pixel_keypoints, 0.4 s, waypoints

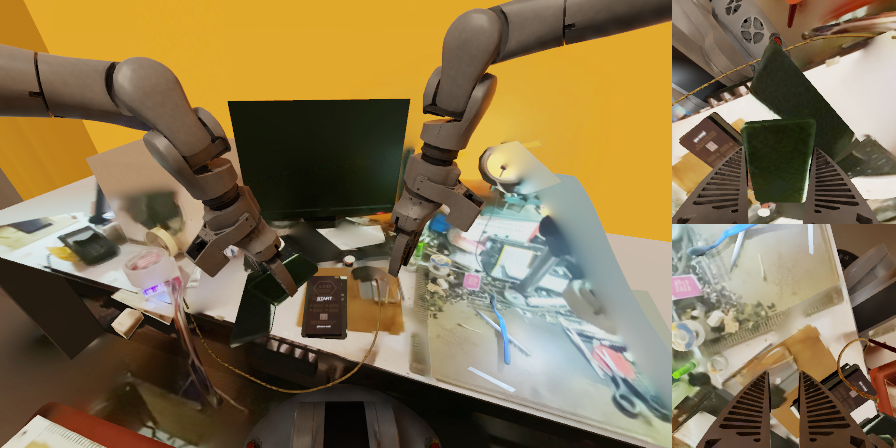R 136 88 582, -13 81 57, -62 38 -69, 39. L -128 123 594, 20 68 71, -76 -34 55, 86. Base. Camera 508, 0 -84 -55

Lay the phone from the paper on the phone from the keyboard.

R612520449606585433589596470 L409545479407585462447596530 B500500500
